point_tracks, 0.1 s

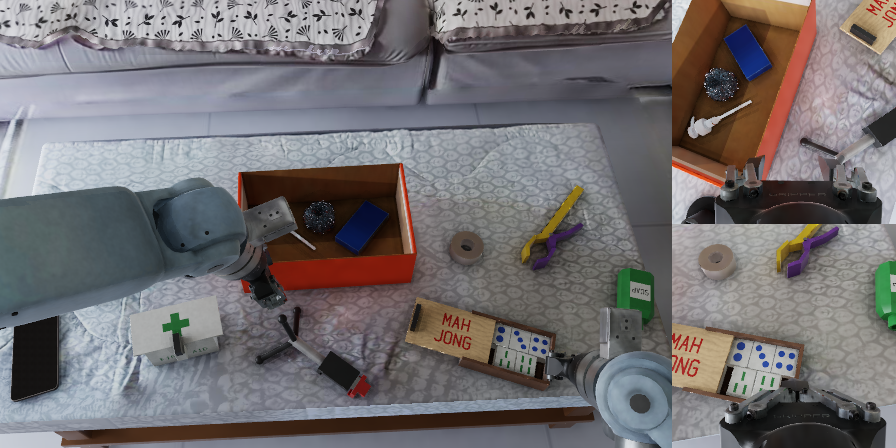R 336 206 931, 3 9 100, 99 9 -4, 0. L -91 87 924, 18 28 94, 38 86 -33, 60. Camera 967, 0 -52 -85
0: (584.4, 370.4, 0.812)
1: (548.4, 357.9, 0.932)
2: (561.6, 359.2, 0.931)
10: (251.5, 263.5, 0.811)
11: (285.5, 304.7, 0.911)
12: (267.3, 257.7, 0.938)

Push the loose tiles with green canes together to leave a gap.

0: (563.6, 373.3, 0.821)
1: (538.2, 363.3, 0.941)
2: (551.2, 367.1, 0.938)
10: (223.5, 254.7, 0.814)
11: (249.1, 301.0, 0.914)
12: (238.5, 251.4, 0.940)
